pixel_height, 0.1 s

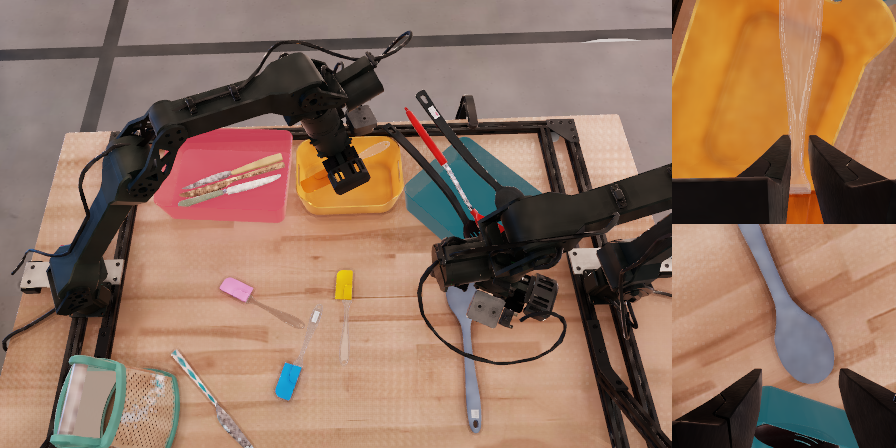R 215 782 265, -1 100 3, -91 -3 41, 39. L -7 769 503, 23 97 8, 37 -1 -93, 8. Camera 902, -2 90 44, 100 2 0

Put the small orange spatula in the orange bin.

R480314112498470497501 L348156135502505498493
